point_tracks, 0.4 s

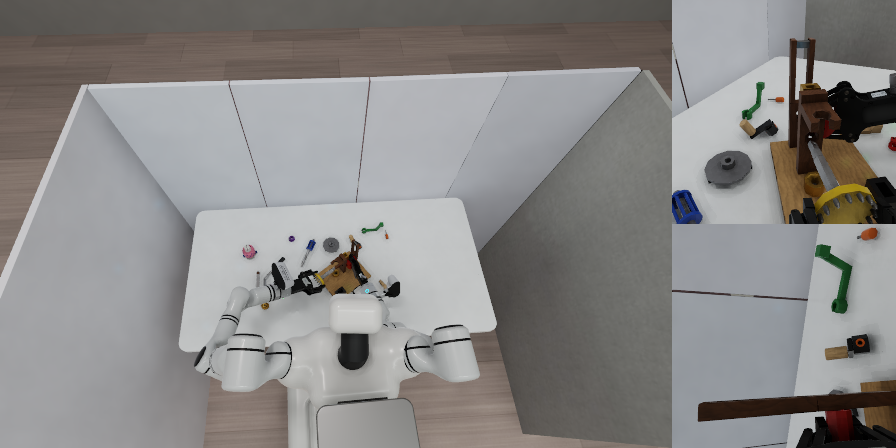R 57 140 1378, -39 -66 65, 15 65 75, 20. L -69 213 1333, 74 -11 66, 48 77 -41, 55. Camera 1356, 1 -48 -88
0: (364.2, 283.1, 1.301)
1: (350.1, 256.7, 1.363)
2: (351.2, 262.5, 1.393)
10: (291.6, 287.3, 1.253)
11: (322.3, 288.5, 1.317)
12: (313.2, 271.9, 1.348)

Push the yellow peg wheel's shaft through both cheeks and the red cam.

0: (365.2, 283.0, 1.302)
1: (350.2, 257.3, 1.365)
2: (351.3, 262.7, 1.393)
10: (291.6, 287.3, 1.253)
11: (319.8, 283.8, 1.326)
12: (315.7, 276.4, 1.340)
